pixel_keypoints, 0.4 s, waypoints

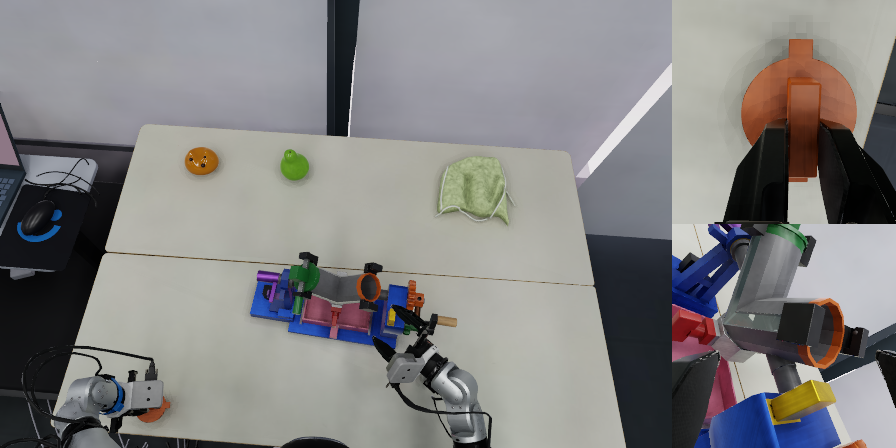R 95 192 936, -70 -57 43, 38 -81 -45, 81. L -388 370 1004, 24 44 87, 9 88 -47, 13. Camera 1109, 0 -47 -88

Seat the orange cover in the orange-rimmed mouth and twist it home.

R599716500538680501562620498 L354729515382756512385740506
